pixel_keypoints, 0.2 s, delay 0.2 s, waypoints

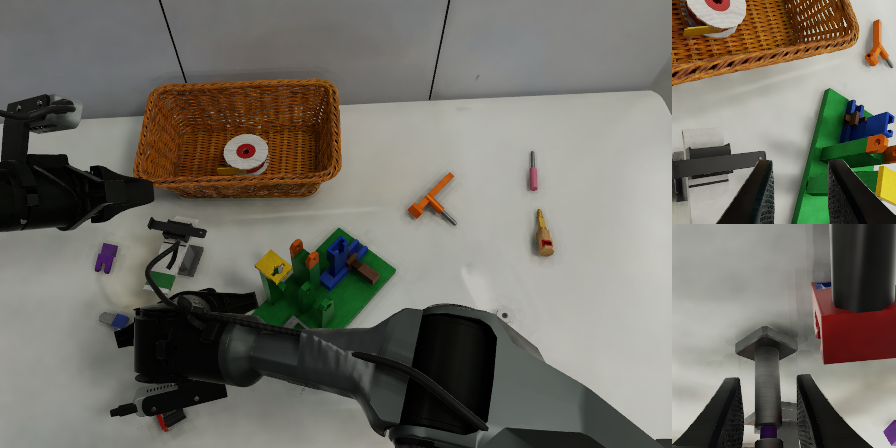R -184 115 696, -15 4 99, -95 25 -16, 22. L -221 -35 583, 59 -9 80, 80 -3 -60, 23. Camera 684, 0 -52 -85

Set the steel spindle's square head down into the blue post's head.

R345646466366623469349629474 L183461501310451503290455498
